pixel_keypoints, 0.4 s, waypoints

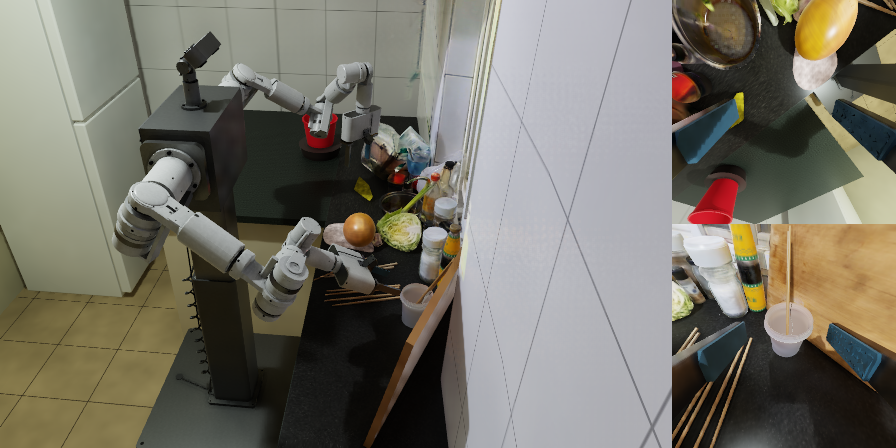R 152 163 1543, 83 31 46, 26 51 -82, 82. L 77 -232 1944, -7 83 55, -72 35 -61, 94. Camera 1165, 0 -83 -56

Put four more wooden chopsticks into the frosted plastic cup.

R523571567540592566549621573 L526357499
